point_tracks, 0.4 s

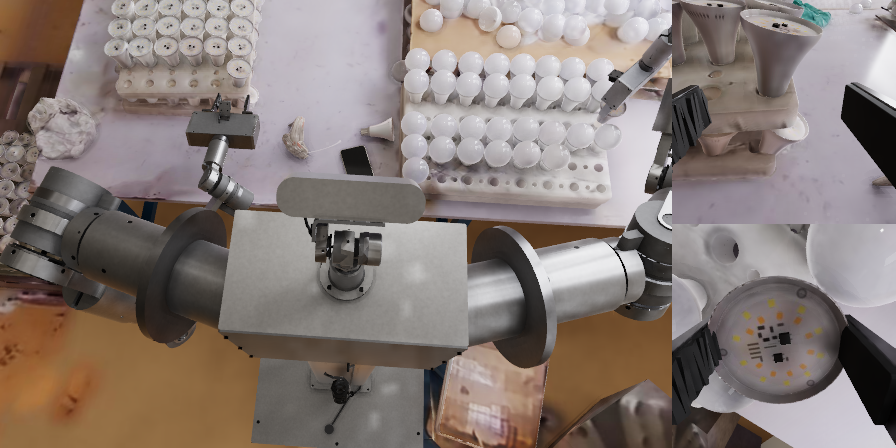R 719 -309 1384, -1 35 94, 75 -61 23, 60. L -269 -327 1397, 6 -76 65, 100 6 -3, 69. Camera 1370, 0 -35 -94
0: (636.9, 77.0, 1.272)
1: (602.5, 113.8, 1.375)
2: (621.9, 96.6, 1.393)
10: (224.3, 129.0, 1.319)
11: (250.4, 100.7, 1.396)
12: (216.6, 98.8, 1.399)

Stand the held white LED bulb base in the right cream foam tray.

0: (633.0, 82.2, 1.285)
1: (599.8, 117.7, 1.389)
2: (617.7, 101.6, 1.406)
10: (226.3, 124.6, 1.331)
11: (248.7, 96.9, 1.410)
12: (220.1, 94.3, 1.408)
